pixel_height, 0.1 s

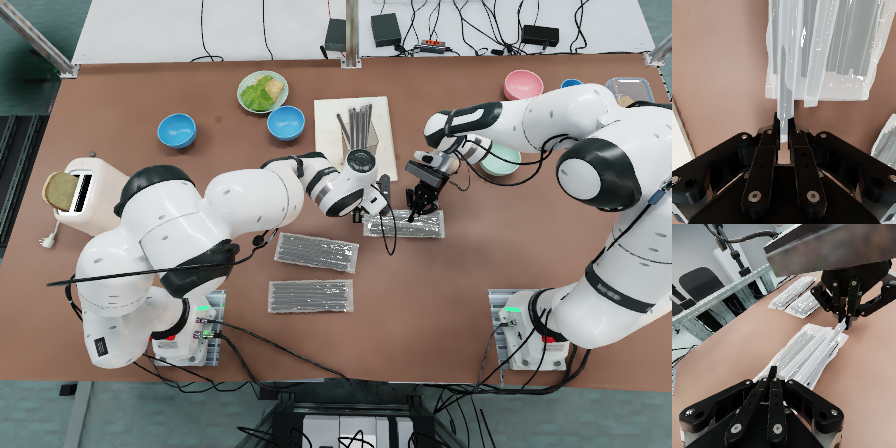R 213 998 345, -44 56 -70, -63 36 68, 0. L 36 1024 382, -1 100 0, -3 0 -100, 9. Camera 1051, -3 95 31, 100 3 0

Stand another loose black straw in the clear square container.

R412222041500501499499 L341214036500501500491
